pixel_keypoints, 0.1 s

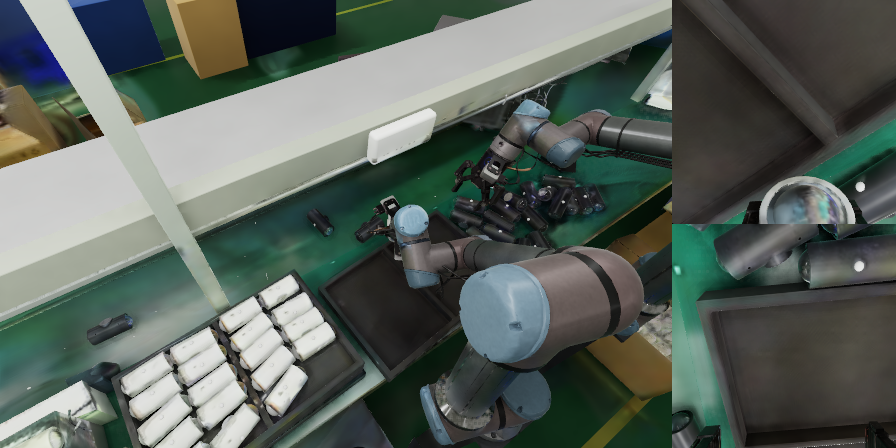R 394 -70 1100, -40 73 54, 52 67 -52, 87. L 192 31 1135, 5 12 99, -100 -7 6, 53. Camera 1030, 0 -61 -79

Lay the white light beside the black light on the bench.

R652418499616452497639482502 L581500503578507501588513496
